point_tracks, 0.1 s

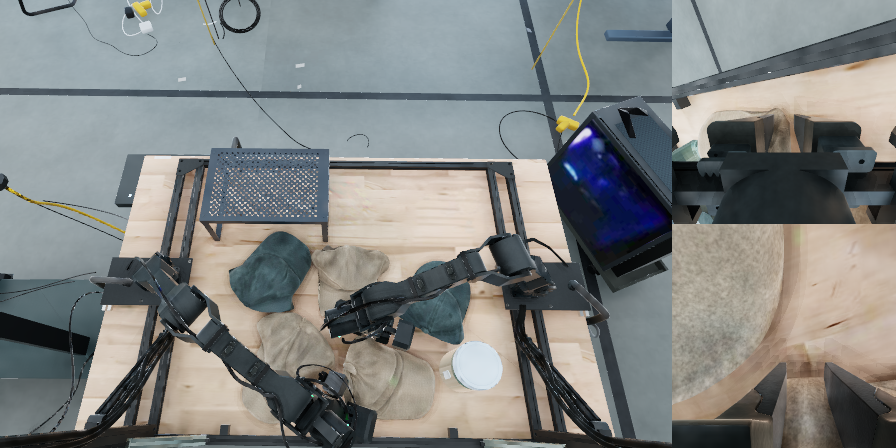R 82 265 966, 1 48 88, 95 28 -16, 19. L 31 430 890, 50 42 76, -82 -4 57, 20. Camera 1016, 0 -42 -91
0: (373.5, 319.6, 0.861)
1: (362.0, 330.2, 0.969)
2: (377.5, 335.5, 0.963)
10: (321.4, 412.5, 0.799)
11: (342.3, 413.2, 0.901)
12: (357.3, 418.8, 0.879)

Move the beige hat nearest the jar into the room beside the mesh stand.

0: (371.7, 318.3, 0.847)
1: (360.2, 330.4, 0.954)
2: (376.4, 335.7, 0.947)
10: (319.5, 410.8, 0.787)
11: (341.0, 410.1, 0.890)
12: (356.0, 415.5, 0.868)
